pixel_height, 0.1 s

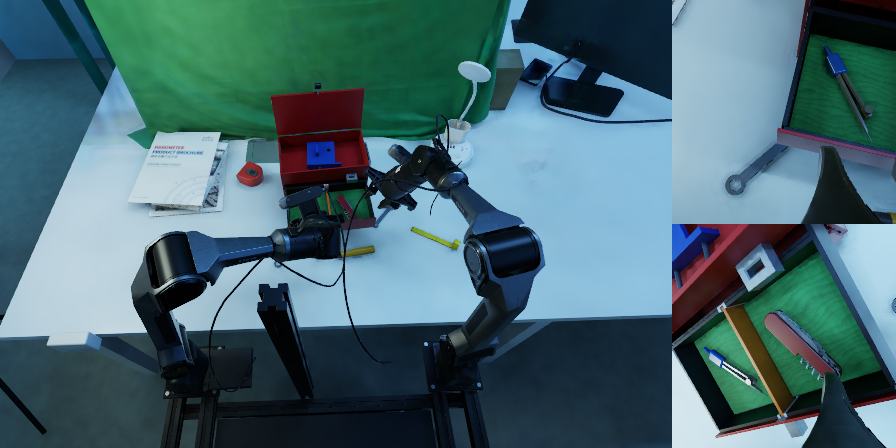R 101 760 558, -40 88 24, 80 46 -38, 36. L -65 760 487, -22 74 64, 93 -3 36, 35. Camera 914, 0 84 54, 100 0 0

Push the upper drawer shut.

R395203153482530518501 L330232142499518503501
